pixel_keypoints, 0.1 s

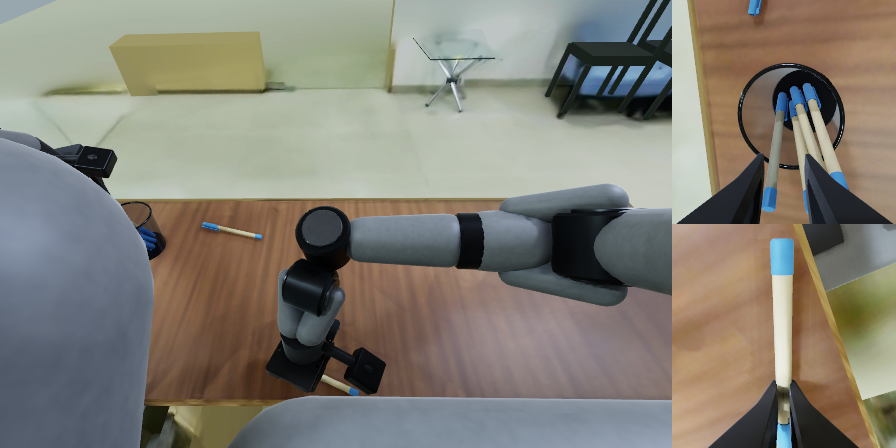R -43 226 514, -1 70 71, -40 65 -64, 8. L -422 -40 596, 26 48 84, -2 87 -50, 25. Base. Camera 538, 0 -70 -72

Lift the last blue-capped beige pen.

R468663497476708493469725503 L199402500261485498271449502 B500500500
